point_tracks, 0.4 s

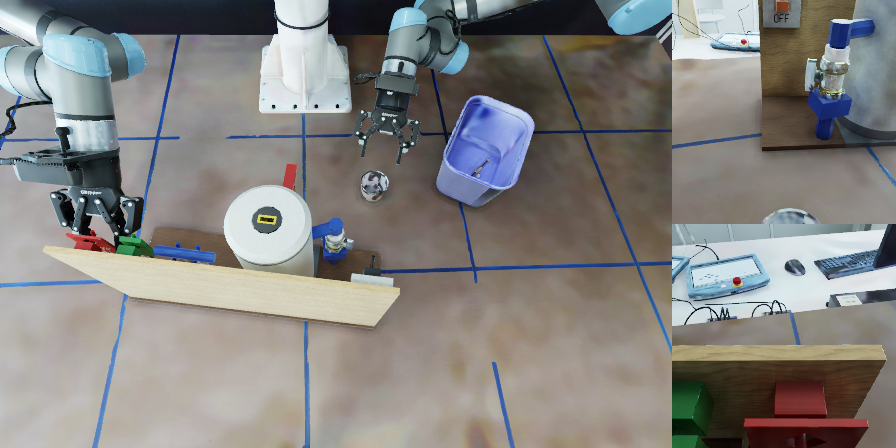R -396 41 623, -10 93 35, -99 -11 2, 56. L 103 -150 852, -19 97 15, -98 -20 5, 79. Camera 817, 4 -42 -91
0: (94.7, 179.3, 0.582)
1: (125.8, 250.4, 0.623)
2: (82.2, 245.4, 0.624)
10: (391.3, 107.4, 0.834)
11: (359.4, 155.7, 0.854)
12: (401.2, 163.9, 0.849)

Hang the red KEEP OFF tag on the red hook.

0: (97.3, 182.5, 0.588)
1: (116.5, 251.4, 0.629)
2: (96.2, 249.1, 0.630)
10: (388.3, 119.3, 0.705)
11: (361.8, 179.0, 0.719)
12: (396.3, 183.7, 0.717)
